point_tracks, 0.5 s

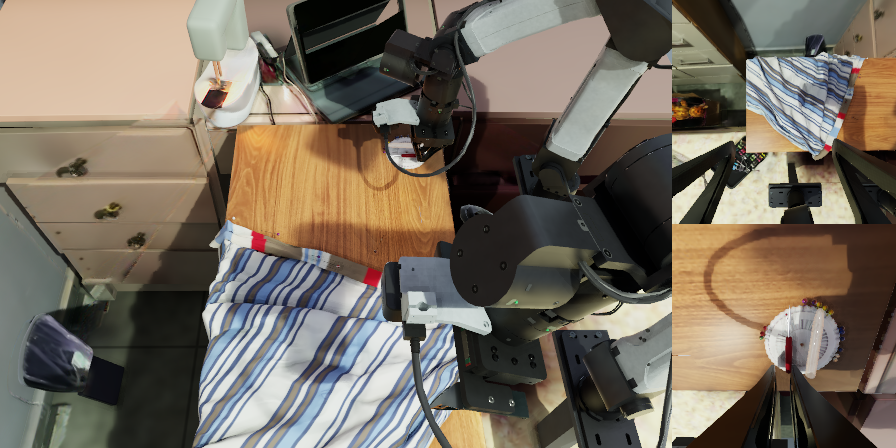R 155 -130 1016, -8 58 81, 0 -82 58, 17. L 93 113 514, -47 49 73, -1 -84 55, 98. Camera 797, 0 -56 -83
0: (436.9, 101.9, 0.919)
1: (422.8, 159.7, 1.006)
2: (420.9, 144.3, 1.027)
10: (534.6, 296.2, 0.426)
11: (431.4, 289.5, 0.546)
12: (446.1, 414.2, 0.482)

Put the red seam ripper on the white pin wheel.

0: (456.3, 60.9, 0.837)
1: (428.6, 134.2, 0.913)
2: (424.4, 100.3, 0.956)
10: (534.8, 296.3, 0.426)
11: (431.4, 289.5, 0.546)
12: (446.0, 414.2, 0.482)
